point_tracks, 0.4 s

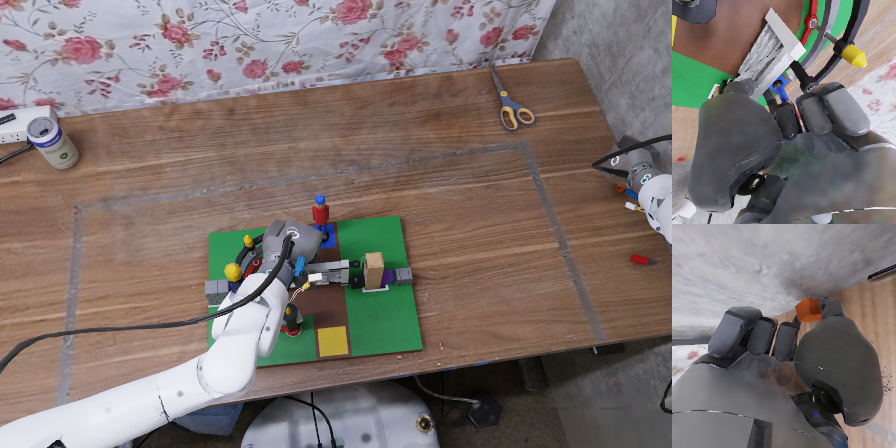R 641 -110 1138, 80 -8 60, 39 82 -41, 37, tips -70 -141 226, -66 -189 228, -24 -140 128, -9 -151 127, 10 -155 115. L -44 83 989, -1 46 89, -10 -88 45, 11, tips -62 162 205, -62 182 206, -31 151 116, -11 156 108, 6 158 101. Camera 1037, 0 -45 -89
0: (608.4, 173.9, 1.067)
1: (627.9, 162.3, 1.150)
2: (644.6, 183.0, 1.126)
3: (-0.070, -0.141, 0.226)
4: (-0.066, -0.189, 0.228)
5: (-0.024, -0.140, 0.128)
6: (-0.009, -0.151, 0.127)
7: (0.010, -0.155, 0.115)
10: (310.6, 240.9, 0.882)
11: (311.8, 260.9, 0.996)
12: (313.2, 276.4, 0.982)
13: (-0.062, 0.162, 0.205)
14: (-0.062, 0.182, 0.206)
15: (-0.031, 0.151, 0.116)
16: (-0.011, 0.156, 0.108)
17: (0.006, 0.158, 0.101)

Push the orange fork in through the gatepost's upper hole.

0: (609.2, 173.5, 1.066)
1: (634.0, 168.5, 1.141)
2: (639.9, 175.9, 1.133)
3: (-0.067, -0.148, 0.224)
4: (-0.064, -0.182, 0.227)
10: (310.6, 240.7, 0.882)
11: (312.1, 263.6, 0.993)
12: (313.0, 273.6, 0.984)
